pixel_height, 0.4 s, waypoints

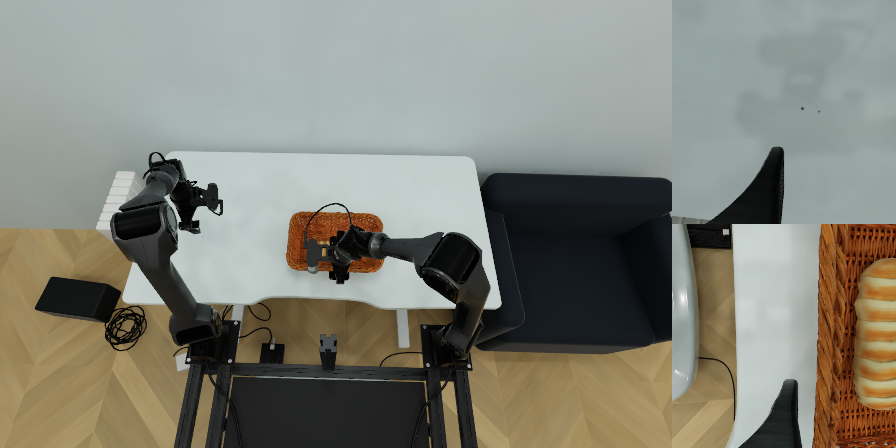R 14 956 370, -15 97 17, 1 -17 99, 71. L -400 928 499, 0 100 -2, 18 -2 -98, 87. Camera 1084, 1 89 46, 100 -2 0

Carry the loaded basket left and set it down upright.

R335268136510501504494 L196217156500500500501
